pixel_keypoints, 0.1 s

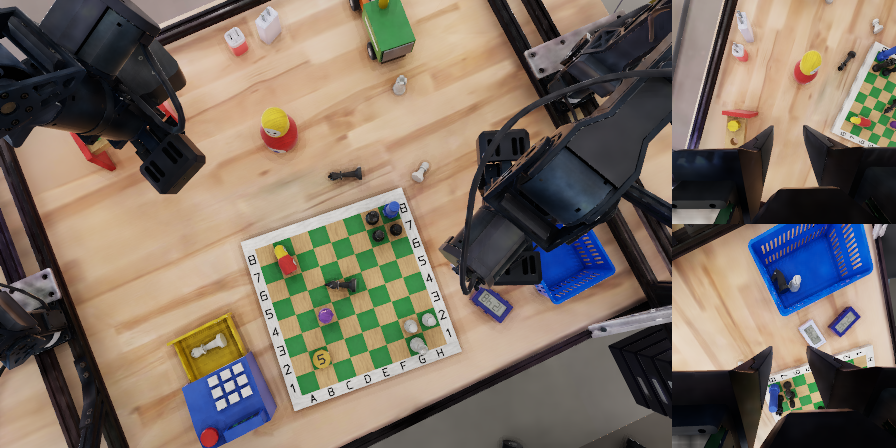R 216 -11 592, 14 12 98, 3 99 -13, 38. L -211 -120 536, 17 -7 98, 68 73 -7, 33. Camera 704, 0 -11 -99

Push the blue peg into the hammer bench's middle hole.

R667459490642450493644518492 L263330500347382499317332500
